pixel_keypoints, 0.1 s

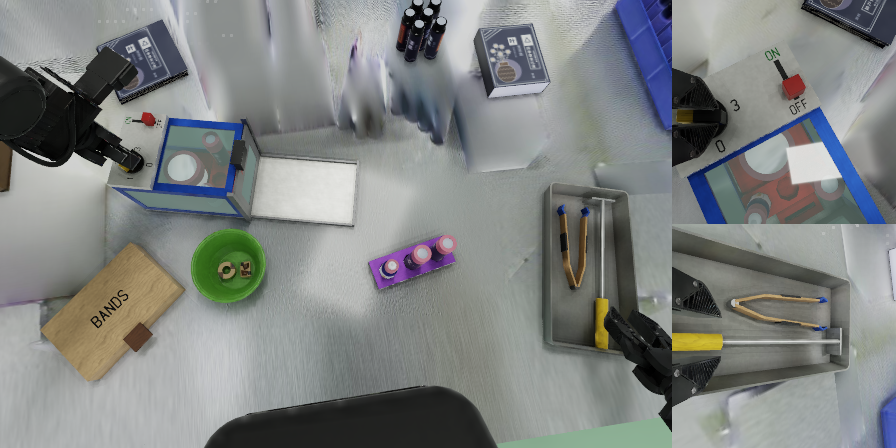R 548 175 722, 10 -46 88, 99 13 -4, 37. L -384 -123 707, -6 8 100, 83 56 0, 14. Camera 830, 0 -27 -96

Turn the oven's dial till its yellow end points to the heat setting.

R836715484775636487809643487 L255372498298408499286395498
